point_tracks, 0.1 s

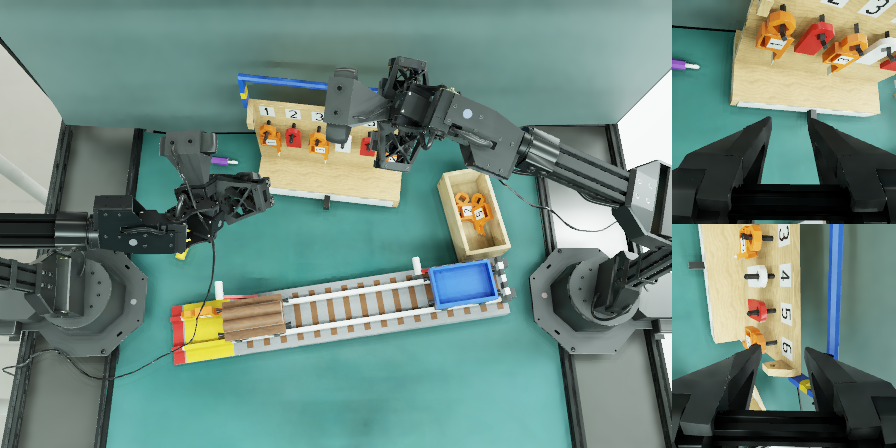R 68 -159 807, -26 -15 95, 14 -98 -12, 32. L -145 -74 880, 33 -41 85, 93 -1 -37, 26. Camera 1035, 1 -33 -94
0: (411.4, 116.4, 0.692)
1: (377.9, 136.6, 0.810)
2: (383.2, 102.3, 0.804)
10: (209.7, 207.2, 0.778)
11: (260.6, 178.5, 0.871)
12: (236.2, 179.8, 0.888)

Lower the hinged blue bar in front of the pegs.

0: (405.4, 98.6, 0.686)
1: (372.3, 116.1, 0.803)
2: (377.0, 80.8, 0.793)
10: (189.6, 205.2, 0.760)
11: (246.0, 175.3, 0.850)
12: (220.9, 176.8, 0.869)
